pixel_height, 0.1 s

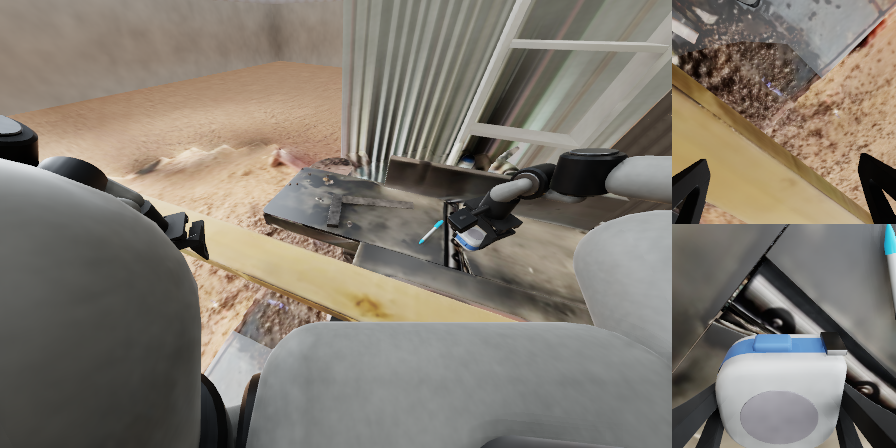R 355 394 333, 0 100 -1, -34 1 94, 60. L -307 332 216, 0 100 -1, -91 0 -41, 89. Base. Camera 476, 0 72 69, 100 0 0

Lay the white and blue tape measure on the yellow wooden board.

R472237082500499500459 L180262144500500500500 B500500500
